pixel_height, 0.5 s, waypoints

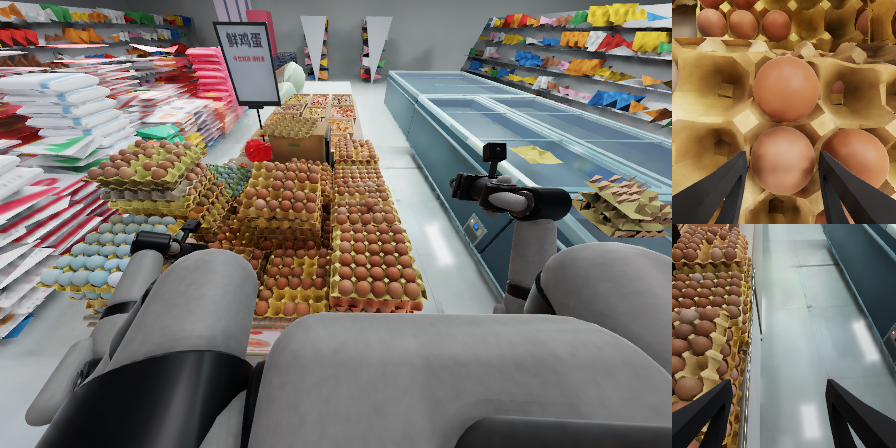R 384 317 482, 8 41 91, 100 0 -8, 60. L -470 569 387, 2 88 47, 100 0 -5, 46. Base. Camera 738, 0 72 70, 100 -1 0

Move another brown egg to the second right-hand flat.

R463183421500500500501 L205257161501500500495 B500500500
